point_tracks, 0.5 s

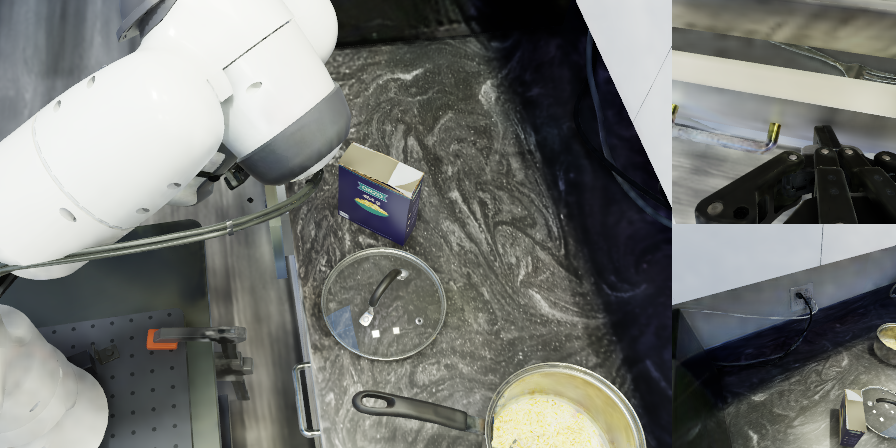R -138 -95 1272, 48 22 85, 34 85 -41, 0. Camera 943, 0 -53 -85
0: (207.7, 144.9, 1.171)
1: (251.1, 162.0, 1.276)
2: (254.7, 172.0, 1.268)

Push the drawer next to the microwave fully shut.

0: (232.3, 141.9, 1.167)
1: (273.5, 157.8, 1.274)
2: (277.7, 167.7, 1.266)
